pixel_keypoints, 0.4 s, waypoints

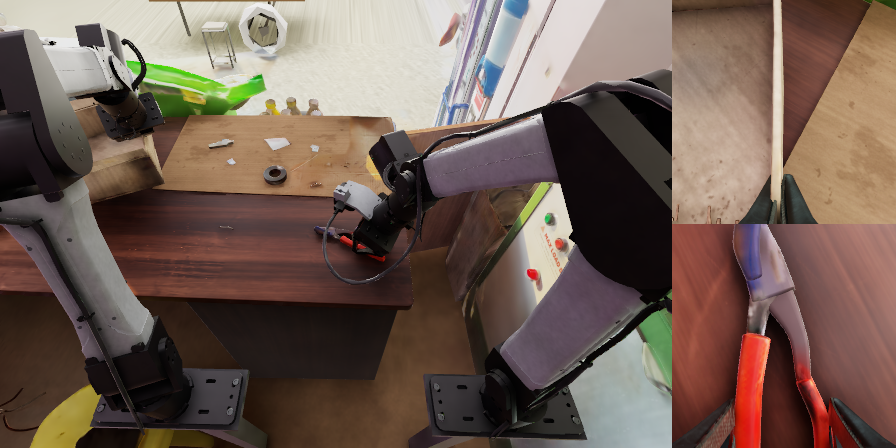R 52 31 647, -39 42 82, 45 -69 57, 45. L -415 -200 715, -27 9 96, 88 -38 28, 3. Camera 543, -1 -62 -79

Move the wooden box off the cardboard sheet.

R558478497524523519527513479 L262307540303337536296338544
